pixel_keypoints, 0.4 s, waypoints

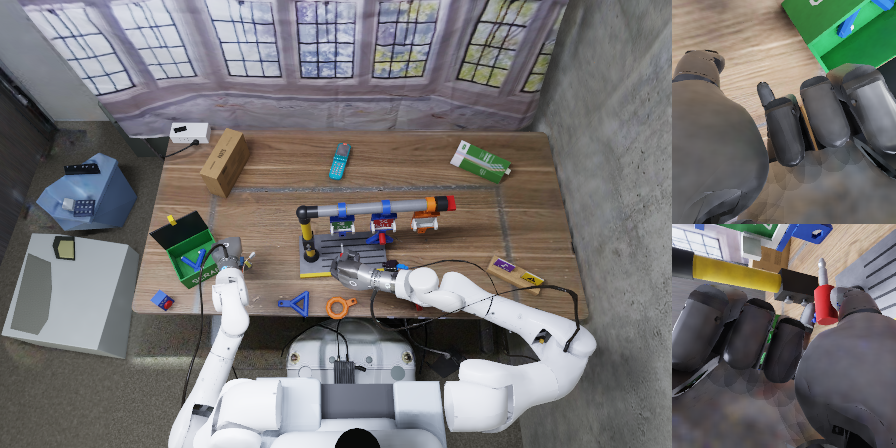R 23 102 1287, -21 -53 82, 97 1 25, 16, tips -49 -148 236, -47 -173 236, -21 -141 139, -5 -146 136, 10 -155 126. L -293 105 1371, -2 36 93, -57 -77 29, 39, tips -49 138 229, -48 188 228, -19 148 133, 3 148 132, 18 157 122. Camera 1387, -2 -43 -90

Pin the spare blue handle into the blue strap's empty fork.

R518590500504552501510551498t500500500 L425545504424547505428581498t497493501i497509501
